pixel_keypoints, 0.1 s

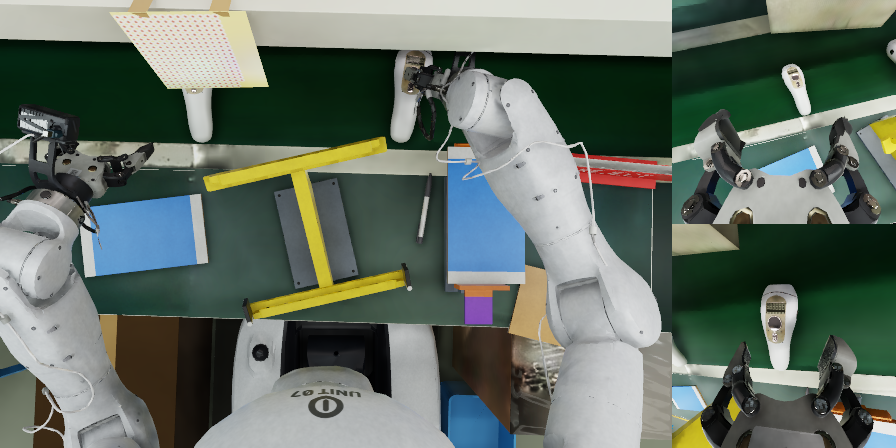R 177 -265 865, -15 -44 88, 96 14 23, 99. L -355 -143 755, 22 -78 58, 97 25 -2, 120. Camera 962, -1 -3 -100

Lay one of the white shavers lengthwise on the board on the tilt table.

R598284517549261525613284514
